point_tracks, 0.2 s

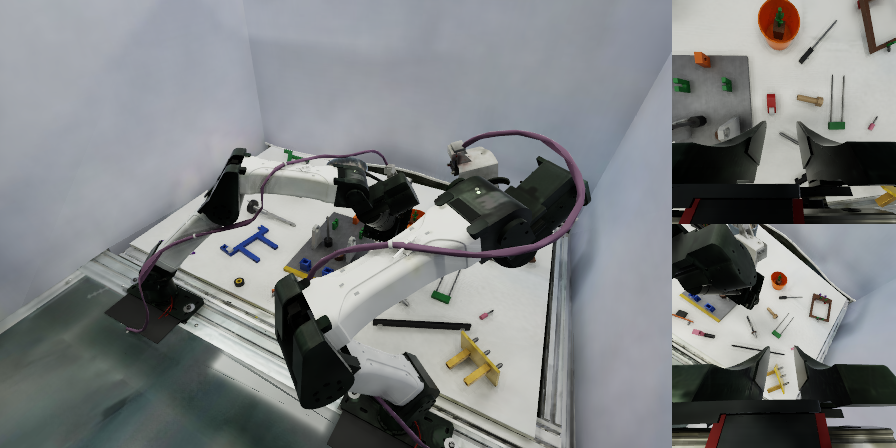R 224 17 602, 3 -21 98, 96 -26 -9, 39. L 135 36 873, 42 16 90, 86 24 -44, 50. Camera 692, -1 -77 -63
0: (493.7, 254.8, 0.485)
1: (448.3, 238.4, 0.605)
2: (481.9, 229.7, 0.600)
10: (374.7, 231.9, 0.766)
11: (403.0, 242.0, 0.858)
12: (377.0, 234.8, 0.889)

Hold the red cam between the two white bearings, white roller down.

0: (490.0, 259.7, 0.474)
1: (444.7, 237.4, 0.593)
2: (479.2, 226.2, 0.585)
10: (374.0, 243.5, 0.790)
11: (399.0, 250.4, 0.888)
12: (373.6, 242.4, 0.914)
